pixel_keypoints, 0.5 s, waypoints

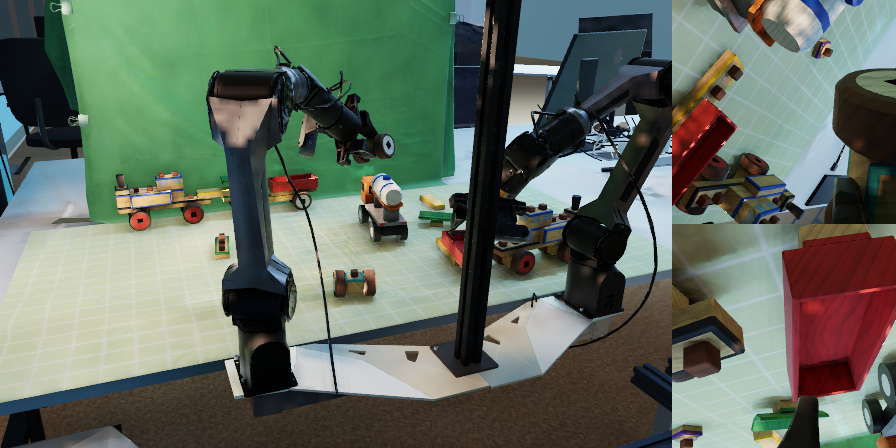R 264 0 1055, -22 50 84, -98 -9 -20, 69. L 67 -158 1087, 61 34 72, 15 -94 31, 31. Camera 499, 0 -93 -36

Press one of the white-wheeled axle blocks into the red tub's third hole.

R660486512658522515618526521 L497339497536369495532396498
